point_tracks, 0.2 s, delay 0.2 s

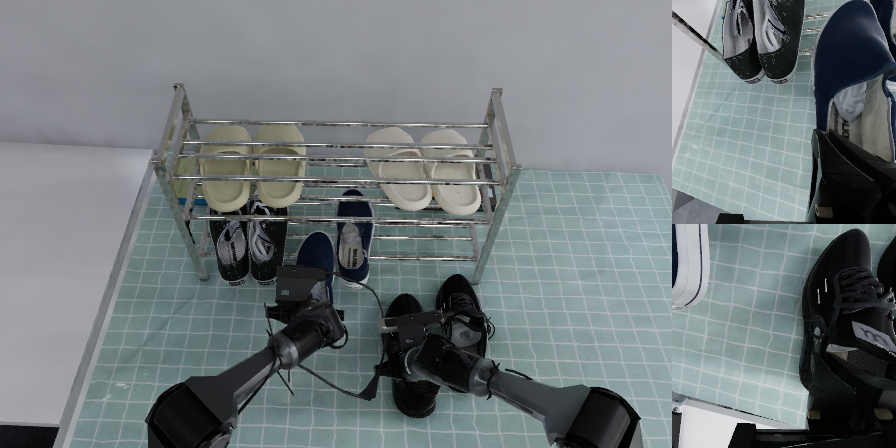R 133 283 1094, -10 33 94, 98 -11 15, 9. L -71 170 1092, -22 7 97, 97 9 22, 8. Camera 1126, 0 -61 -80
0: (418.3, 362.0, 0.981)
1: (396.3, 368.7, 1.092)
2: (410.7, 366.5, 1.096)
10: (310.6, 316.0, 0.975)
11: (306.6, 310.9, 1.095)
12: (292.7, 310.2, 1.089)

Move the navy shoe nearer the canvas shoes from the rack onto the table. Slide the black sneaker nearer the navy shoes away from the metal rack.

0: (418.1, 368.3, 0.985)
1: (398.5, 374.0, 1.097)
2: (408.2, 372.5, 1.100)
10: (300.8, 349.9, 0.964)
11: (294.6, 341.9, 1.082)
12: (284.5, 341.2, 1.077)
